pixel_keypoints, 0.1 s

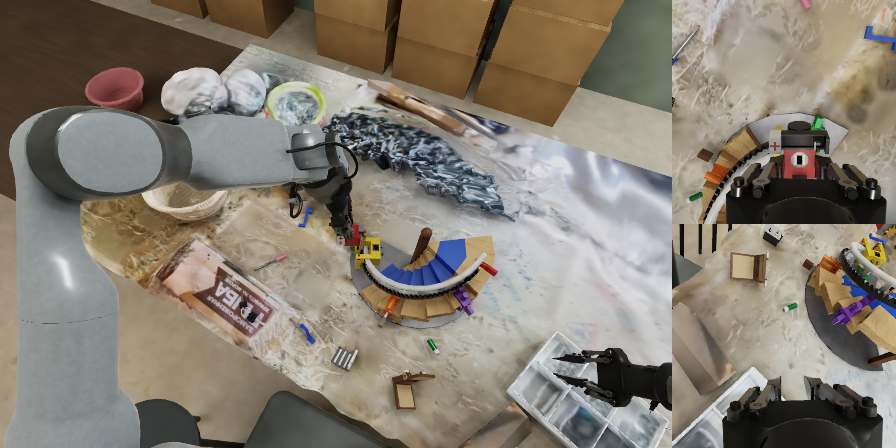R 419 269 751, -43 16 89, 5 -98 19, 28. L 35 18 921, 26 51 82, 1 -85 52, 34. Camera 949, 0 -53 -85

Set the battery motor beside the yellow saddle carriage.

R790731500722735499720690501 L501477511515513501515524520
